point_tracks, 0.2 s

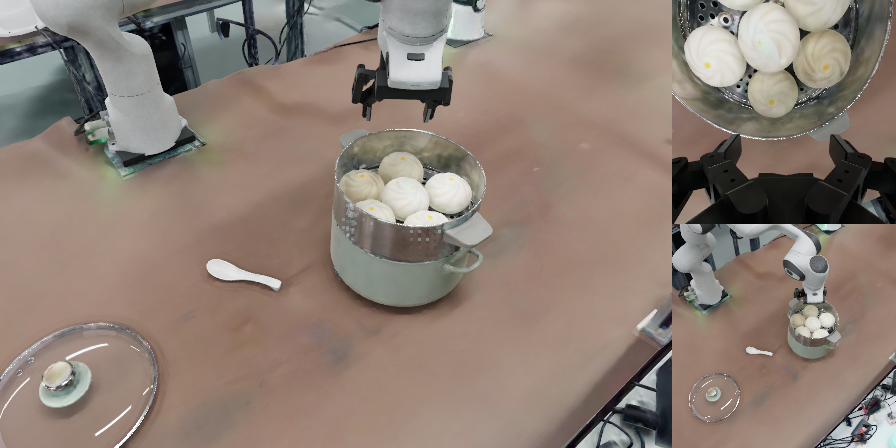R 98 -174 791, 0 43 90, -100 -3 1, 85. Camera 718, 1 -69 -72
0: (407.2, 60.2, 0.683)
1: (430.0, 116.1, 0.791)
2: (364.3, 114.2, 0.792)

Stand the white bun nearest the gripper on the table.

0: (414.6, 70.6, 0.692)
1: (435.4, 122.0, 0.802)
2: (370.8, 120.9, 0.802)
